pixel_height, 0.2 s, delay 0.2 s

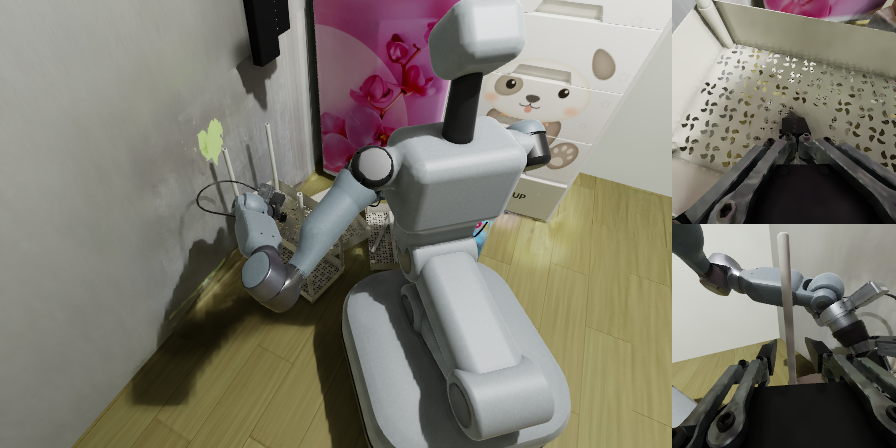R -67 848 791, -80 0 -60, -60 0 80, 42. L -192 1009 949, 22 77 60, 93 1 -37, 0. Camera 1299, 0 74 67, 100 0 0

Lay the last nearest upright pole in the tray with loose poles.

R305225451500500500501 L285221281497499500500
